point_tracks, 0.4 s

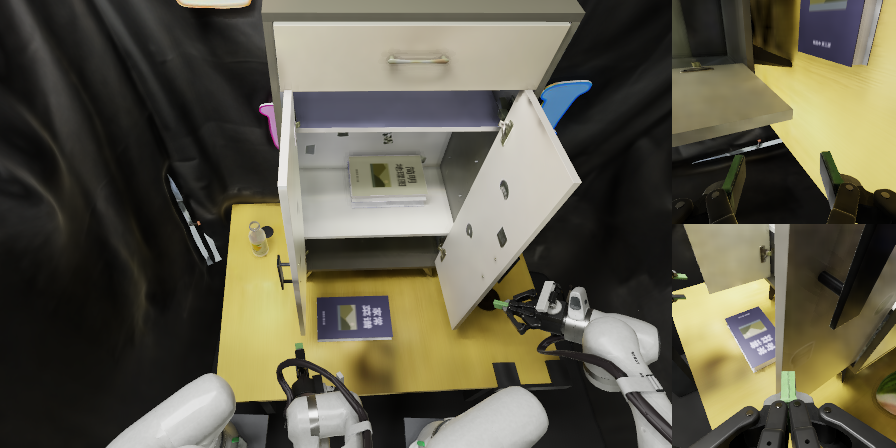R 445 220 1111, -75 -12 65, 48 -78 41, 0. L -109 394 1242, -17 -53 83, 5 84 55, 69. Camera 1443, 3 -54 -84
0: (546.8, 316.3, 1.033)
1: (497.9, 307.7, 1.107)
2: (500.2, 301.4, 1.115)
10: (304.5, 387.4, 1.142)
11: (301.6, 362.9, 1.266)
12: (298.8, 343.5, 1.217)

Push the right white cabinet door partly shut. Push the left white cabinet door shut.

0: (535.6, 306.4, 1.088)
1: (488.9, 298.1, 1.155)
2: (491.0, 292.1, 1.163)
10: (289.9, 381.4, 1.137)
11: (287.8, 353.5, 1.257)
12: (283.9, 336.4, 1.201)
